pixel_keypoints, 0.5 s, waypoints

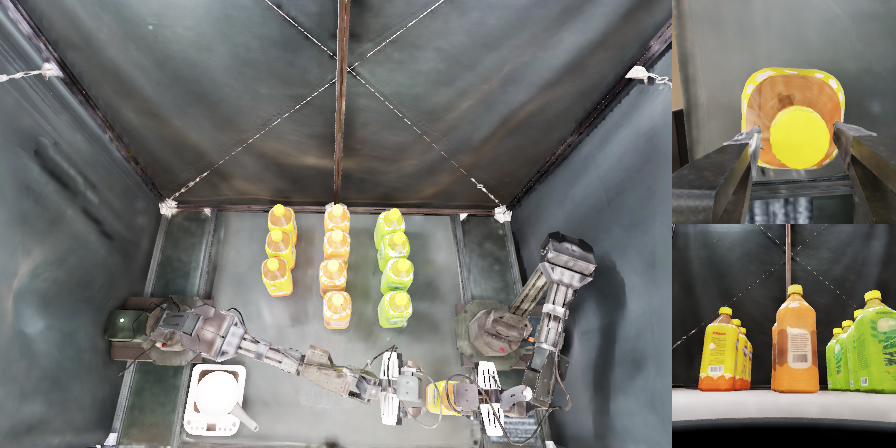R 306 425 965, -42 37 83, 5 -90 43, 40. L 204 394 931, 85 29 44, 9 -90 42, 69. Camera 1251, 2 -43 -90

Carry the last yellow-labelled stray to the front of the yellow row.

R665756482629787476626728490 L545739501585718500586778501
